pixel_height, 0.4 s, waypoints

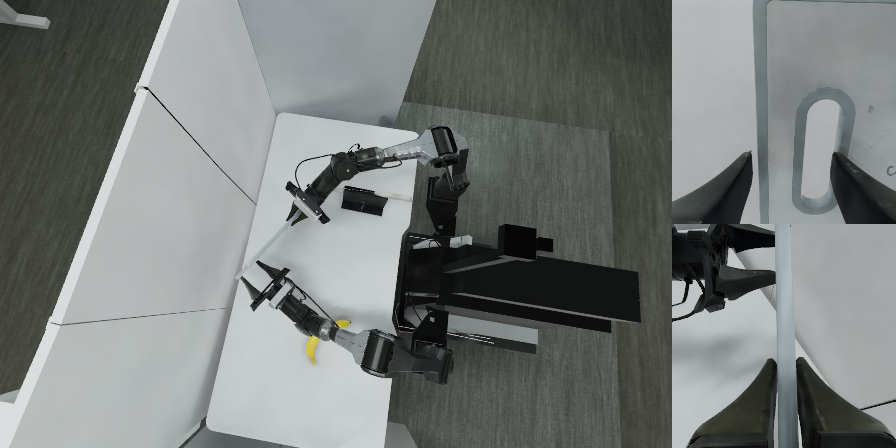R -127 859 214, -66 55 -52, -72 -26 64, 11. L -241 898 71, -72 -23 65, 58 30 75, 56. Camera 1142, 0 97 23, 100 0 0

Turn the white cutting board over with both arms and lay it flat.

R293222277503499501489 L268308242499474459501
